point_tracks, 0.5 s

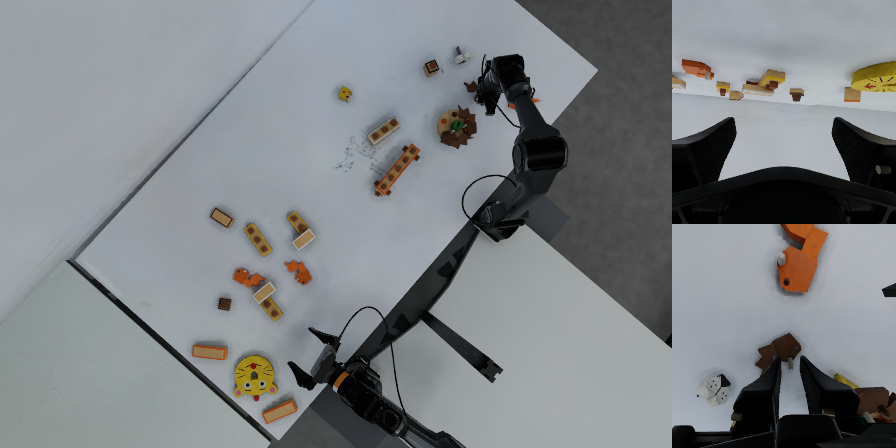R 412 -360 1323, -1 4 100, -1 100 -4, 24. L -87 328 1237, -74 -47 48, -52 85 4, 100. Camera 1340, 0 -4 -100
0: (496.9, 81.7, 1.203)
1: (482.0, 88.8, 1.324)
2: (482.1, 104.2, 1.322)
10: (336.8, 376.7, 1.180)
11: (291.4, 367.3, 1.239)
12: (314.7, 329.0, 1.235)

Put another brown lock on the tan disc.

0: (496.7, 82.3, 1.204)
1: (481.8, 89.1, 1.325)
2: (481.9, 104.9, 1.323)
10: (336.8, 376.7, 1.180)
11: (291.4, 367.2, 1.239)
12: (314.8, 328.9, 1.234)
